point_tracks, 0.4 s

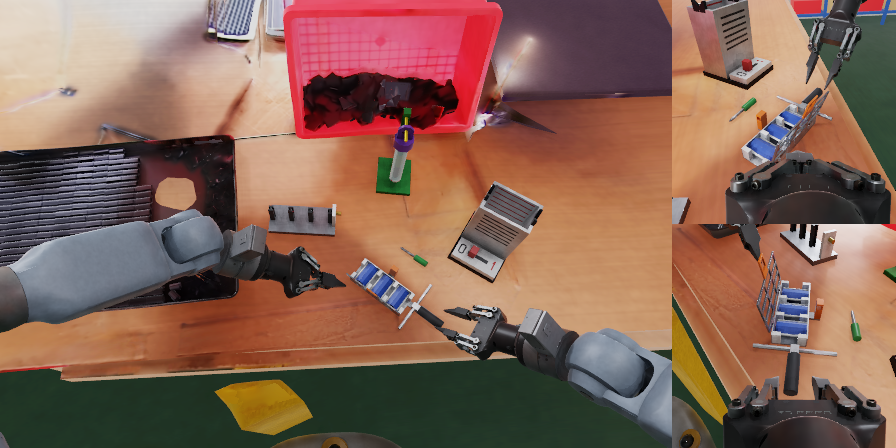R 206 184 875, -57 -4 82, 54 -77 33, 36. L 11 117 873, 81 30 51, -6 90 -43, 0. Camera 901, 1 -43 -90
0: (497.9, 335.8, 0.777)
1: (437.1, 332.9, 0.866)
2: (450.5, 308.4, 0.884)
10: (287.4, 269.8, 0.812)
11: (341.5, 290.4, 0.869)
12: (342.1, 280.3, 0.877)

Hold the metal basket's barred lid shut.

0: (492.2, 340.8, 0.789)
1: (431.9, 333.8, 0.878)
2: (447.5, 310.9, 0.897)
10: (287.4, 269.7, 0.812)
11: (341.5, 290.3, 0.869)
12: (342.1, 280.3, 0.877)
